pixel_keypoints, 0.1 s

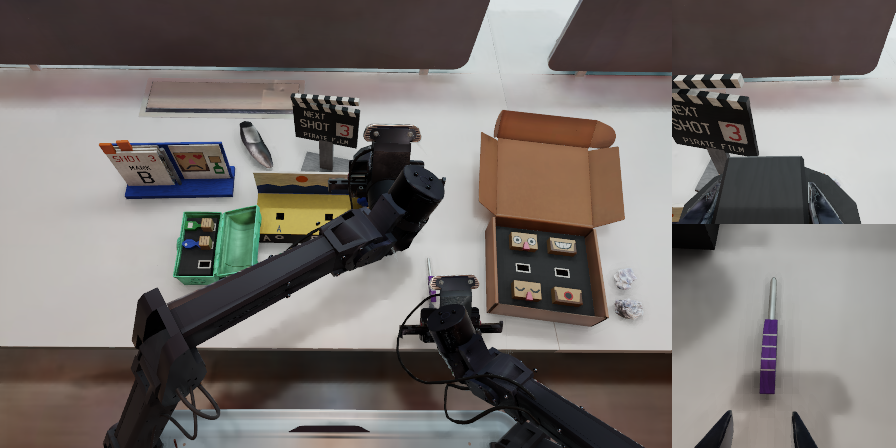R 191 155 847, -2 -30 95, 100 -1 2, 29. L 75 -111 740, 1 -69 73, 100 1 -1, 36. Camera 876, 1 -46 -89

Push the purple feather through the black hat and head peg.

R621679500592626500615625500 L560470516570399515539398515
